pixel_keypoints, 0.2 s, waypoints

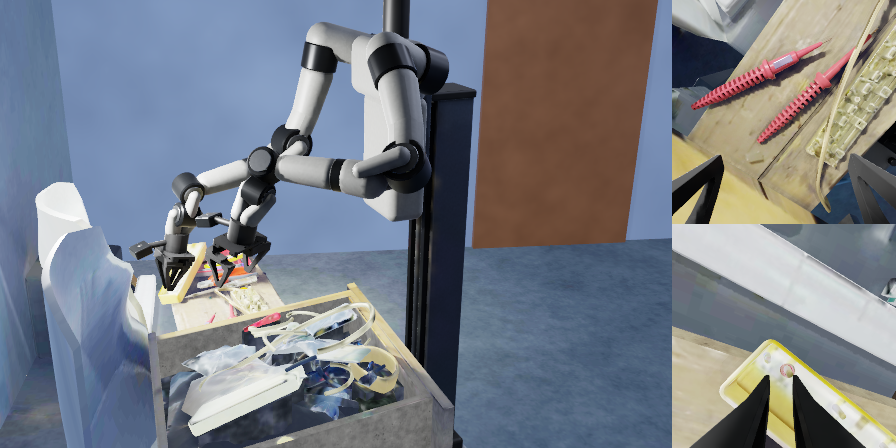R -406 149 1905, -19 96 21, -60 -28 75, 16. L -215 106 1644, -22 86 46, 55 -28 79, 89. Base. Camera 831, 0 -94 -34

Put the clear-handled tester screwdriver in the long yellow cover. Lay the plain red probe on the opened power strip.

R342518499337591501332586498 L408509504411575494389589516
